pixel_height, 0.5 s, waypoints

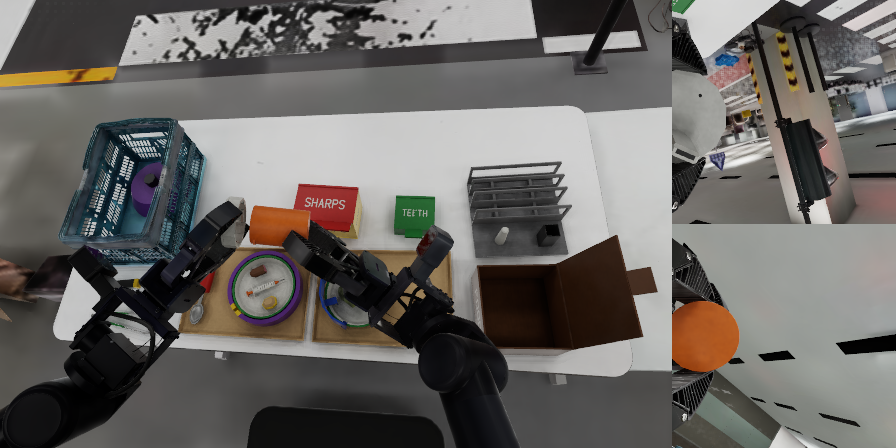R -151 542 240, -75 -50 43, -9 73 68, 56. L -226 516 259, 64 0 77, 21 -96 -17, 72. Camera 858, -15 90 41, 99 16 0

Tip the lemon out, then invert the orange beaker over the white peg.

R292232316500500500485 L225215344499499500483
